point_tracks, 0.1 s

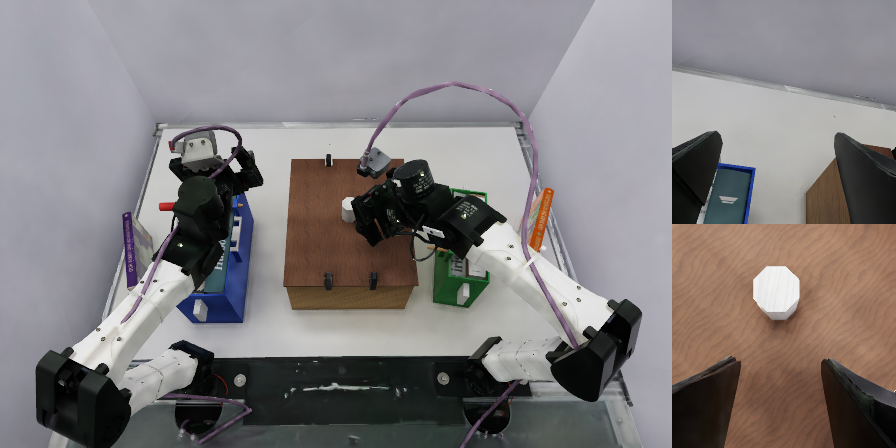R 71 -16 822, -55 -17 82, 72 -60 36, 59. L -215 -132 817, -6 -86 51, 98 -16 -14, 86. Camera 944, 0 -51 -86
0: (413.5, 226.3, 0.724)
1: (357.7, 227.9, 0.808)
2: (384.5, 204.7, 0.836)
10: (224.0, 208.3, 0.756)
11: (253.7, 153.1, 0.809)
12: (203.9, 162.6, 0.824)

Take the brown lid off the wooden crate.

0: (412.4, 223.6, 0.719)
1: (355.0, 224.2, 0.800)
2: (382.1, 200.2, 0.829)
10: (223.9, 208.3, 0.756)
11: (253.7, 153.1, 0.809)
12: (204.0, 162.6, 0.824)
